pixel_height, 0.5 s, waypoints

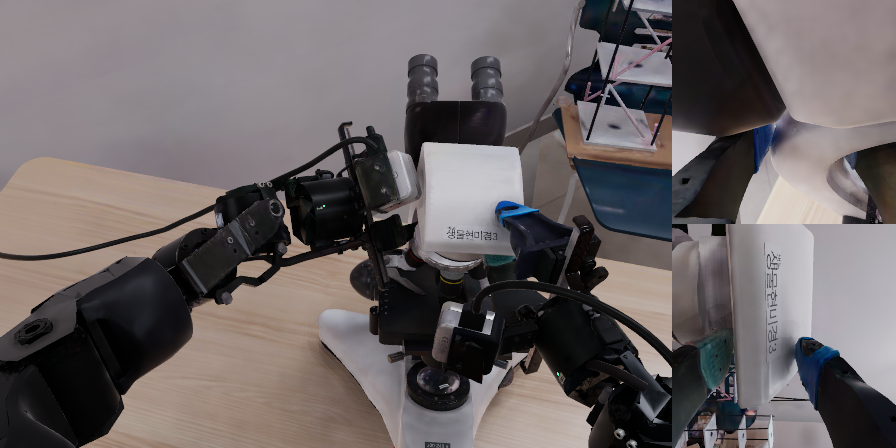R 135 455 385, -31 9 95, 4 -99 10, 34. L 100 530 494, 89 22 39, 25 47 -84, 31. Camera 798, 0 76 65, 100 0 0

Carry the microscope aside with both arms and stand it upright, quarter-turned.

R506203374512500502466 L445170299505500491469
